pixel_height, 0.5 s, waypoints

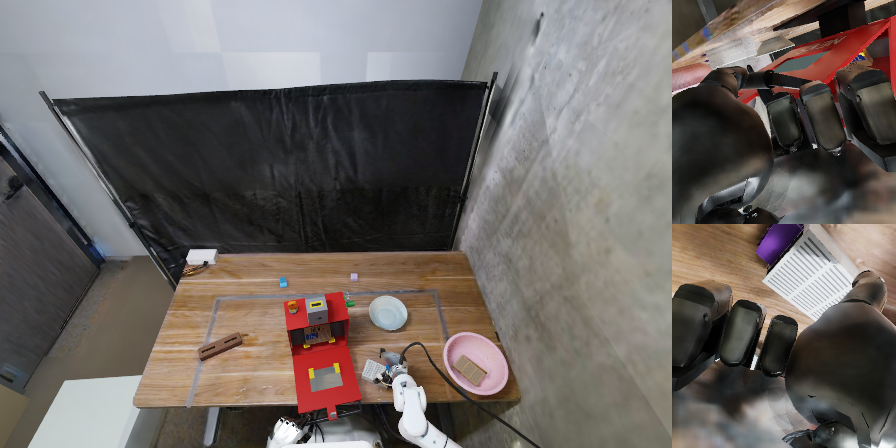R 180 1268 477, -29 95 9, -36 -3 -93, 85, tips -8 -110 247, -8 -211 247, 13 -140 144, 30 -147 140, 45 -146 122. L -72 1268 304, 63 53 57, -7 -69 72, 13, tips -36 147 235, -37 168 234, -17 145 148, 0 151 137, 18 158 128. Camera 1340, 0 71 71, 100 -1 0

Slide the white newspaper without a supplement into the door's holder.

R380374040499500500503t500500500i500500500 L312421073501499500487t500500500i500500500r500500500l500500500
